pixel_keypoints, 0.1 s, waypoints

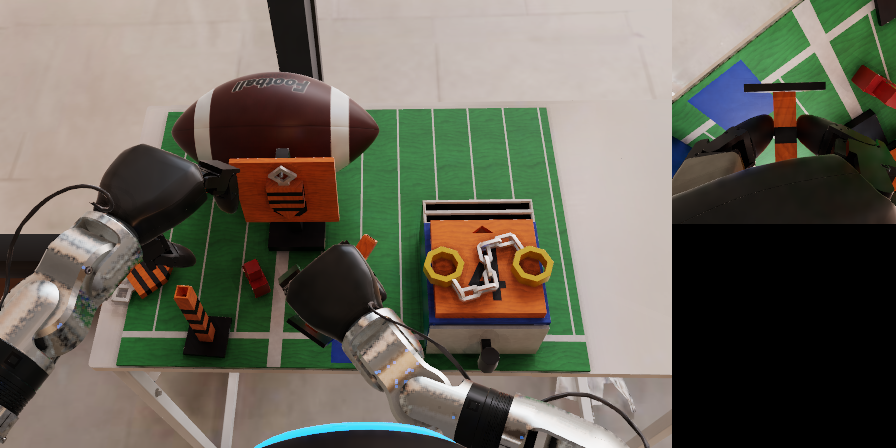R -9 91 752, 0 23 97, -81 -57 14, 15, tips -12 75 126, -12 98 125, -48 44 59. L -128 5 676, 27 38 88, 59 -79 16, 51, tips 12 56 125, 13 116 133, 47 44 55. Camera 757, -5 -52 -85

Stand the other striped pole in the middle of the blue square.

R489650486505632495489620490t500500500 L312429500398463501349554499t500502500i500499500
